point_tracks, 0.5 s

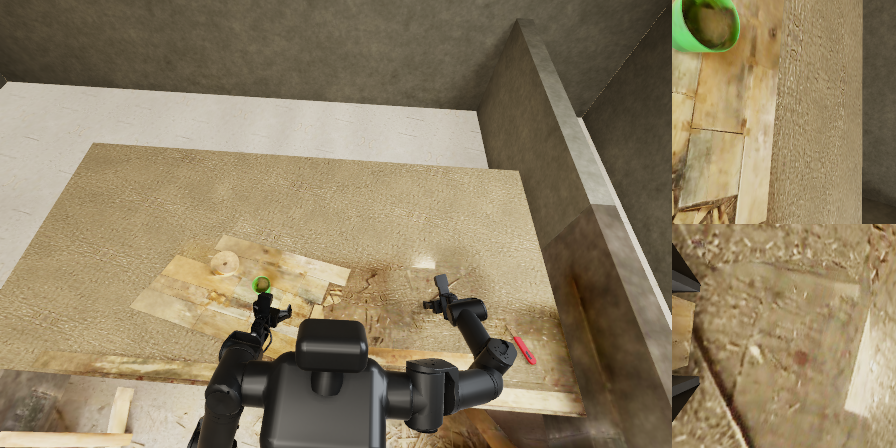R 421 343 1530, -12 12 99, 97 -18 14, 63. L -232 305 1372, 17 -34 92, 98 19 -11, 107. Camera 1475, 2 -54 -84
0: (444.1, 305.5, 1.411)
1: (423.6, 304.6, 1.524)
2: (441.4, 300.5, 1.535)
10: (265.9, 320.2, 1.261)
11: (292.3, 305.2, 1.365)
12: (261.3, 298.5, 1.379)

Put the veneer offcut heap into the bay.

0: (444.3, 304.8, 1.405)
1: (425.1, 303.8, 1.518)
2: (440.1, 300.4, 1.528)
